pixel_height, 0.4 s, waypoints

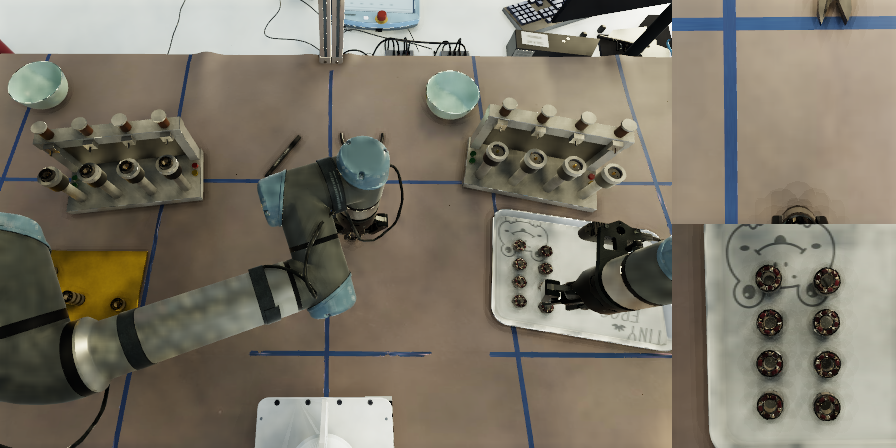R 418 693 107, 0 100 0, 98 0 -19, 39. L 38 762 267, -1 100 -1, 100 1 -1, 25. Camera 802, 0 93 35, 100 0 0

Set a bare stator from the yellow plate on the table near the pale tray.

R559302108500500500501 L354236021500500499514
